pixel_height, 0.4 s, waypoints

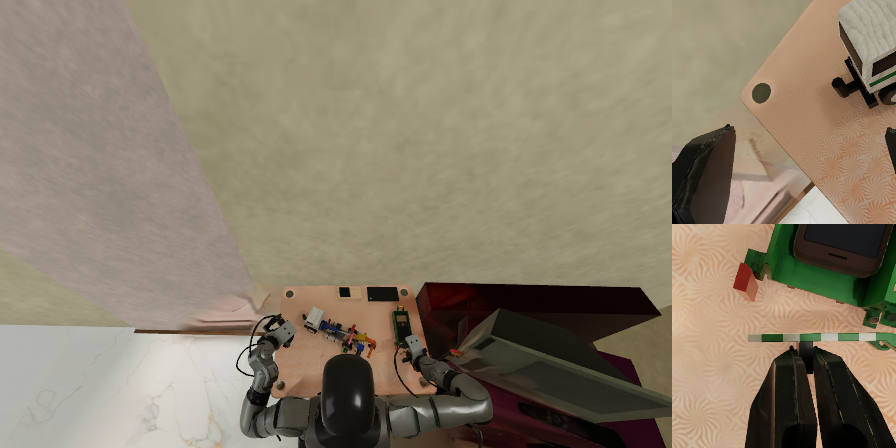R 307 1100 268, -14 87 47, 95 -1 31, 6. L -159 970 334, 29 57 77, 65 47 -60, 70. Camera 1145, 2 77 64, 100 -2 0

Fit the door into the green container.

R408351045499500501494 L286324176500500499501
